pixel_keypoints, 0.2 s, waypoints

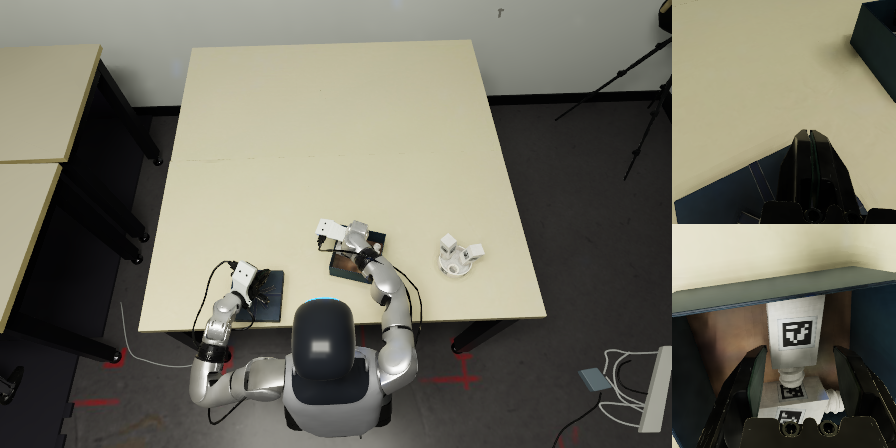R 43 70 1222, -6 27 96, 32 -91 27, 45. L -194 135 1133, 48 -48 73, 85 46 -26, 0. Camera 1171, -1 -46 -89

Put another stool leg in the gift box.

R522517483512547483519513485 L403611500434574500429569500
